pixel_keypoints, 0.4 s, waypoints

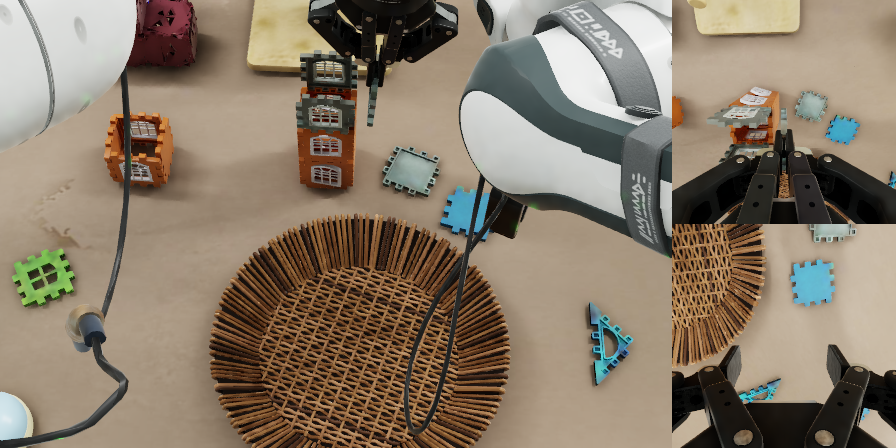R 162 -24 877, 0 51 86, 45 -77 45, 72. L 36 -140 908, -5 49 87, 100 9 1, 6. Camera 867, 0 -51 -86

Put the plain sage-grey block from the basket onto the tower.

R706339500662523499702400501 L540144502543281501522279502
